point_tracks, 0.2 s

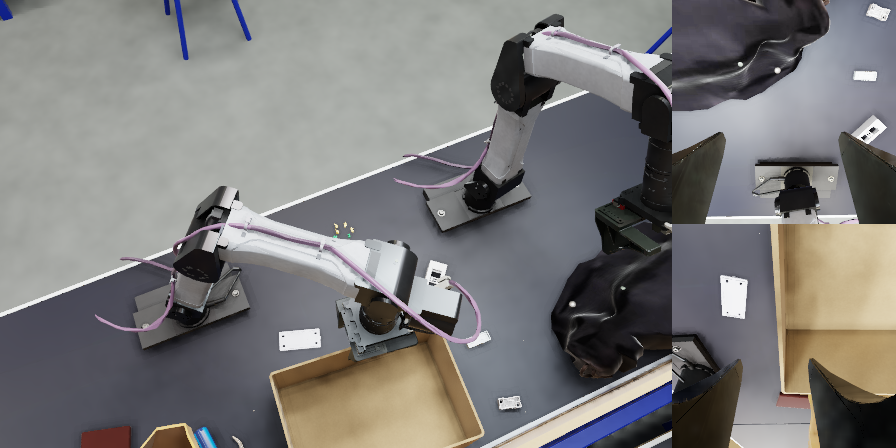R 25 185 973, -4 44 90, 29 86 -41, 50. L 440 21 886, 17 79 58, -91 35 -20, 87. Camera 1118, 0 -46 -89
0: (356.8, 316.3, 0.866)
1: (345.1, 318.6, 0.988)
2: (358.3, 359.8, 0.959)
10: (646.5, 168.7, 0.816)
11: (606.1, 251.1, 0.875)
12: (665.5, 225.2, 0.897)

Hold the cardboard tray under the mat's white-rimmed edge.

0: (357.6, 319.5, 0.883)
1: (347.5, 322.5, 1.005)
2: (361.1, 362.1, 0.976)
